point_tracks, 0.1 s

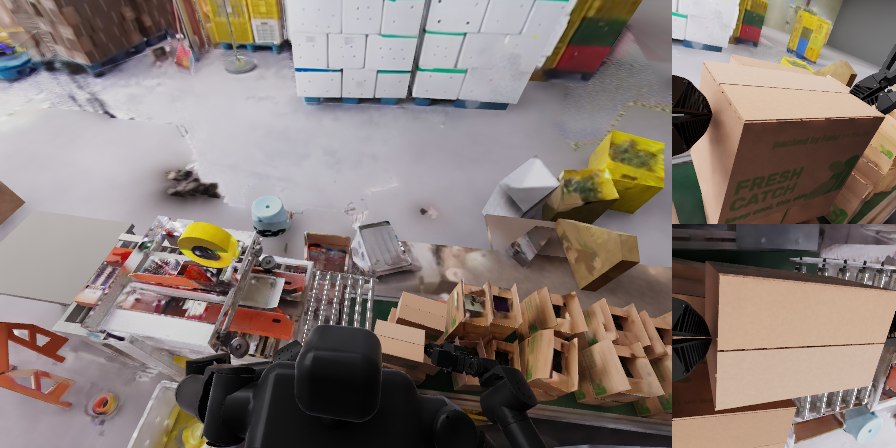R 328 446 1056, -41 16 90, 22 -94 27, 0. L 120 411 1095, 82 -10 57, -13 92 36, 0. Camera 1472, 1 -63 -78
0: (454.2, 357.8, 0.948)
1: (427.9, 352.5, 1.053)
2: (428.6, 346.6, 1.059)
10: (342.4, 346.3, 1.027)
11: (368.1, 337.5, 1.099)
12: (369.1, 333.2, 1.092)

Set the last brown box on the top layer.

0: (466.3, 361.2, 0.940)
1: (438.4, 354.4, 1.046)
2: (439.3, 348.5, 1.051)
10: (358.4, 344.3, 1.023)
11: (385.6, 337.9, 1.084)
12: (386.7, 333.7, 1.076)
